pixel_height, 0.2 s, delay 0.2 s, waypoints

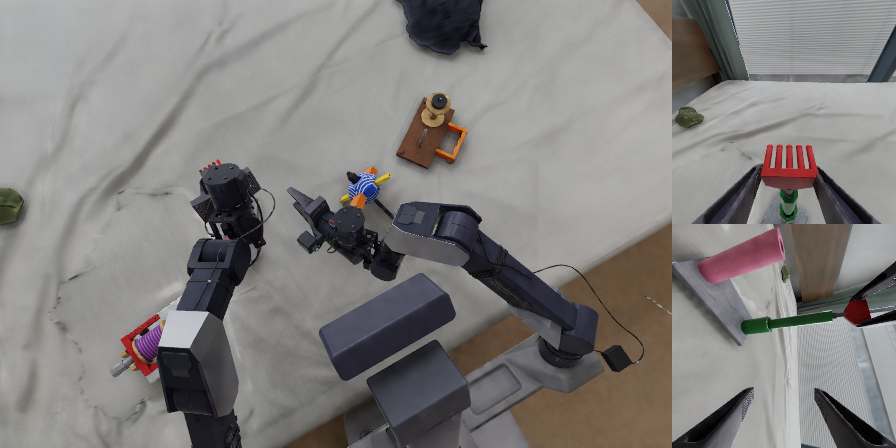R -88 929 259, -71 28 64, -14 -96 26, 60. L -232 815 273, -45 60 67, 83 0 56, 44. Camera 1070, 0 98 21, 100 0 0

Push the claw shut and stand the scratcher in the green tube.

R296200140500500501501 L221183213499501499456
